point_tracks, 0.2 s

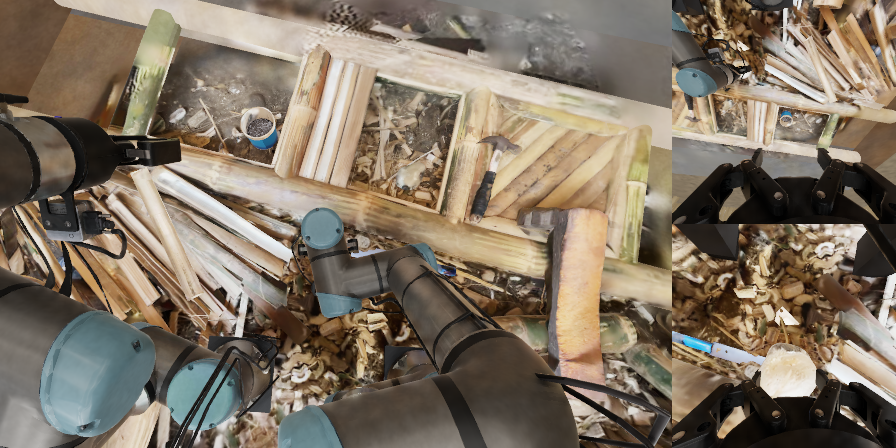R -16 77 935, 3 23 97, -100 9 0, 83. L -268 -113 506, 7 -29 96, -100 -7 6, 87. Camera 1068, -2 -23 -97
0: (327.5, 245.5, 0.818)
1: (349.4, 251.5, 0.934)
2: (310.0, 255.1, 0.935)
10: (82.8, 152.7, 0.392)
11: (110.0, 142.3, 0.509)
12: (183.1, 146.6, 0.503)

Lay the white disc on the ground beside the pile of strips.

0: (312.2, 277.0, 0.858)
1: (327.7, 279.6, 0.974)
2: (304.6, 281.8, 0.974)
